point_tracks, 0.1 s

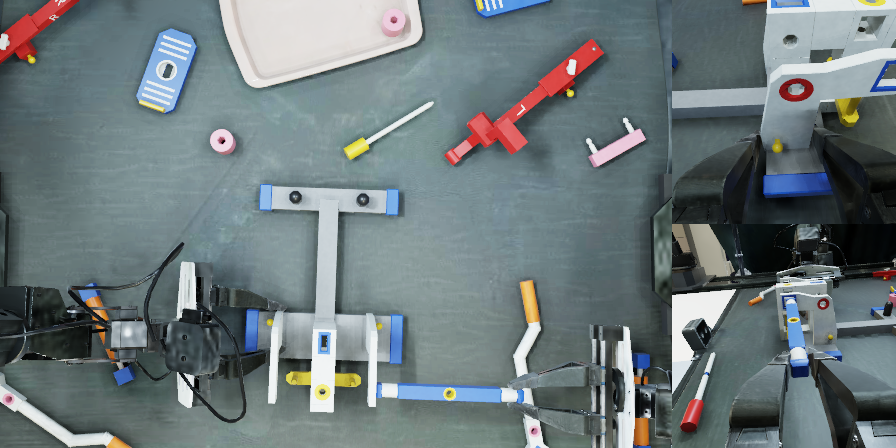R 190 178 772, -100 -3 -5, 3 -100 9, 12. L -68 118 838, 90 4 43, -3 100 -4, 38. Camera 871, 2 -3 -100
0: (632.0, 398.4, 0.778)
1: (518.7, 411.5, 0.771)
2: (518.9, 380.3, 0.774)
10: (168.8, 330.6, 0.787)
11: (274.4, 354.5, 0.837)
12: (276.1, 302.9, 0.839)

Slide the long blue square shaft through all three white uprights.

0: (624.6, 400.4, 0.777)
1: (511.1, 407.8, 0.770)
2: (511.2, 388.1, 0.772)
10: (168.6, 331.3, 0.788)
11: (274.0, 349.4, 0.839)
12: (275.3, 309.0, 0.841)
